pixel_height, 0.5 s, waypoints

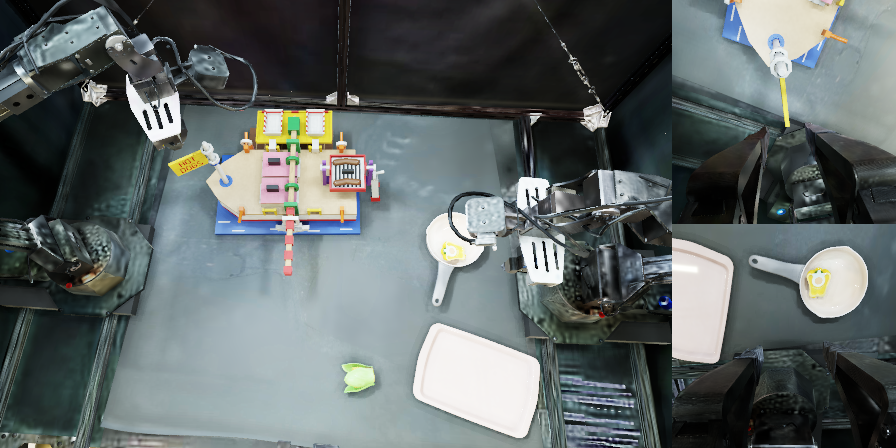R 269 666 207, -16 99 2, 5 -1 100, 47. L -263 626 388, 2 100 -1, 38 -2 -92, 28. Camera 899, 0 94 35, 100 0 0

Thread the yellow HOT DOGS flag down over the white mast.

R505250233500500500501 L169198252504532491501
